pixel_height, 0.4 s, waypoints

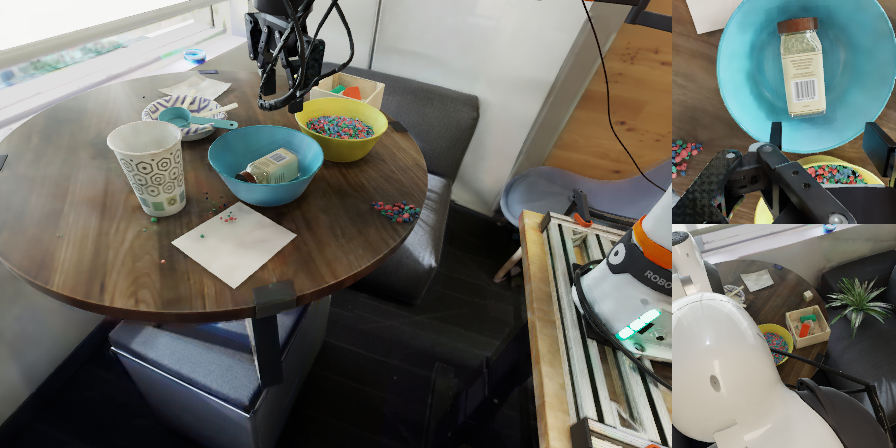R -58 219 510, -1 100 0, -67 -1 74, 64. Camera 365, 7 67 74, 99 -10 0

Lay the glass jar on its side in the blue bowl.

R281099146500502498501
